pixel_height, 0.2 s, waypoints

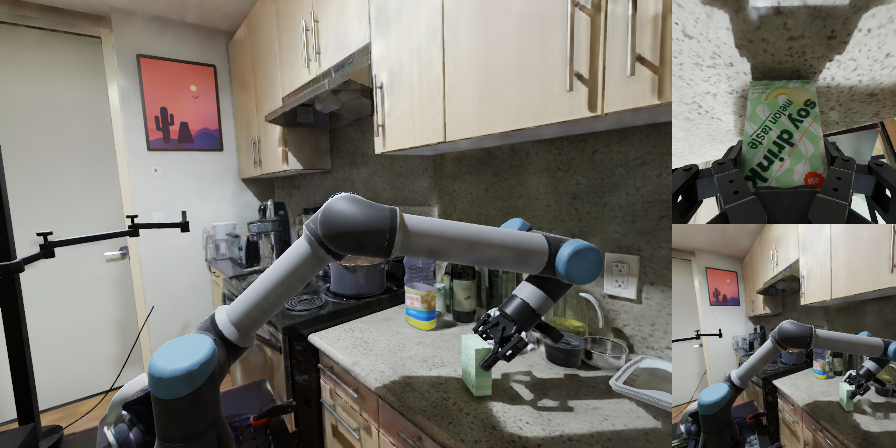R 298 394 701, -71 70 -4, 5 -1 -100, 62. Camera 476, -1 11 99, 100 6 0

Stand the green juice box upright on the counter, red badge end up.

R479356081500499500499
